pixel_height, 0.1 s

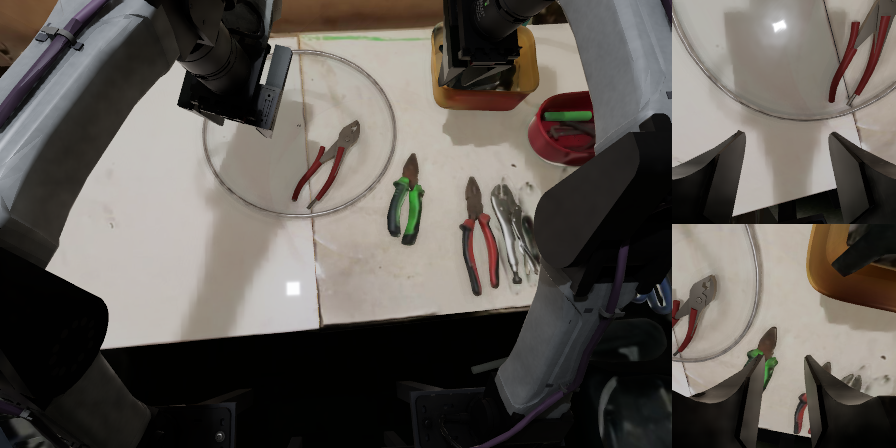R 184 457 390, -19 92 33, 98 15 15, 32. L -114 461 309, 12 94 33, 95 -2 -30, 69. Camera 611, 2 94 33, 100 -2 0

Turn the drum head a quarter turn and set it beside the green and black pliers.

R435072133500500505493 L264127125499501501499
